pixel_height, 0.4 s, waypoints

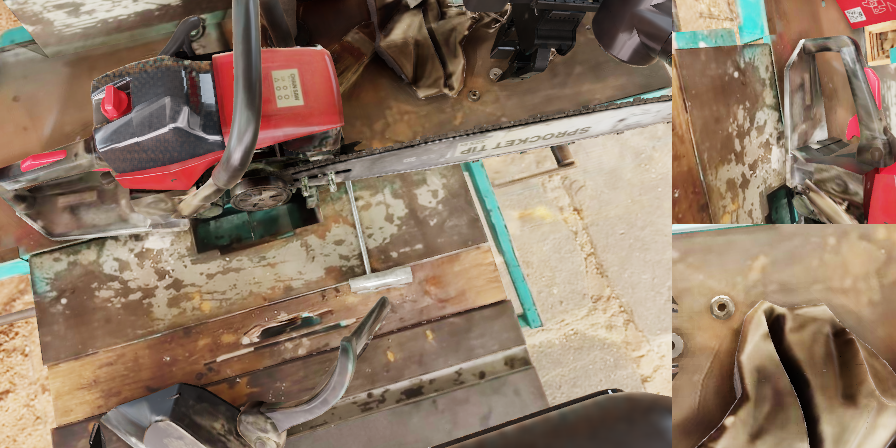R 232 721 451, -22 98 -3, -10 0 99, 31. L -295 650 -11, -2 59 81, 100 0 2, 107. Camera 758, 0 96 30, 100 0 0

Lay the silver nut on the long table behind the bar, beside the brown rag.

R534025122501500501501
